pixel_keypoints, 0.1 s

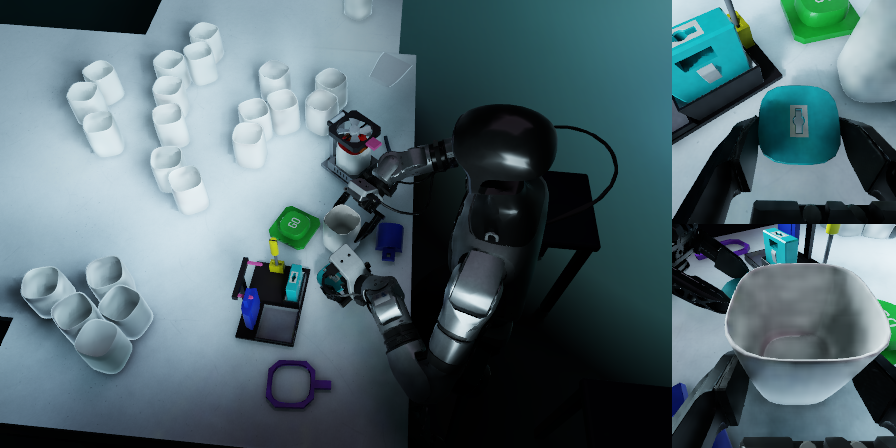R 19 10 1261, -61 79 -3, -74 -56 38, 72. L 0 115 1203, -54 -9 84, 71 -59 39, 65. Camera 1090, 0 -56 -83

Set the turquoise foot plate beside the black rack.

R541443500522522502496492498 L534599511511568507488601510
